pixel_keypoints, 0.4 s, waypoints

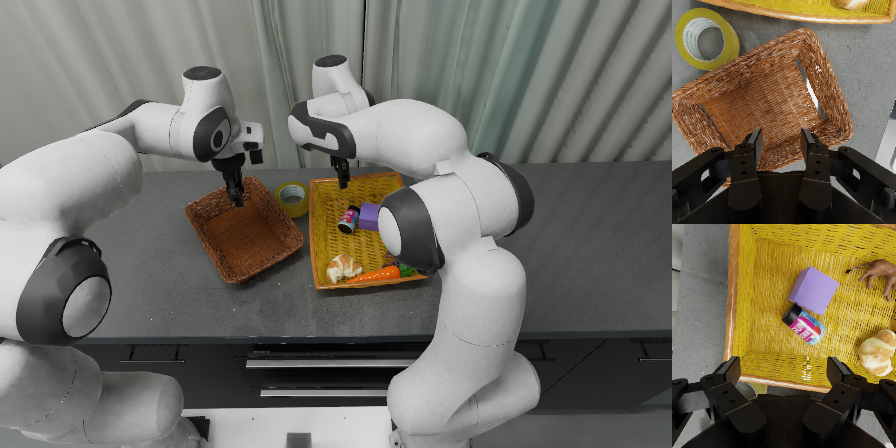R 8 -132 1134, 6 63 77, 25 74 -62, 85. L -236 -72 1031, 2 62 78, 16 77 -62, 38. Camera 982, -1 -62 -78

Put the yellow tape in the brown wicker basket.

R526367481518400485532443482 L423387565431451562430430556
